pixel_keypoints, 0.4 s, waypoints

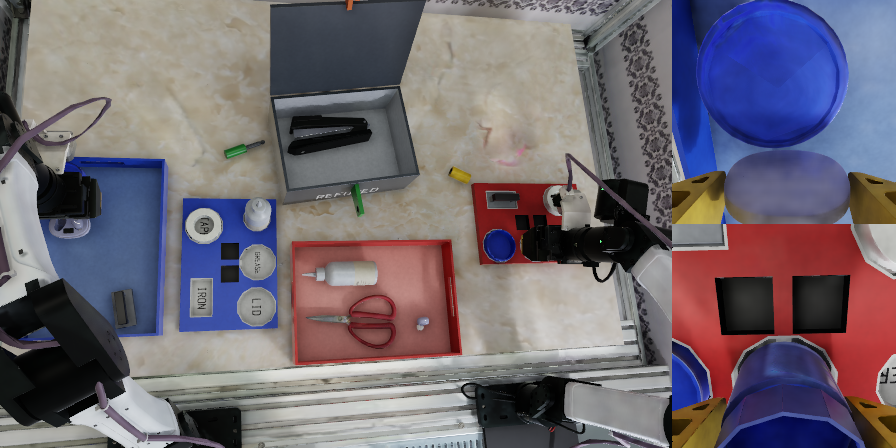R 393 39 921, -19 4 98, 98 1 19, 56. L -415 -24 744, -19 22 96, 98 -4 20, 58. Camera 860, 19 -21 -96

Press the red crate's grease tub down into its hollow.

R747532506696535510712535501 L241472519279499511254500523
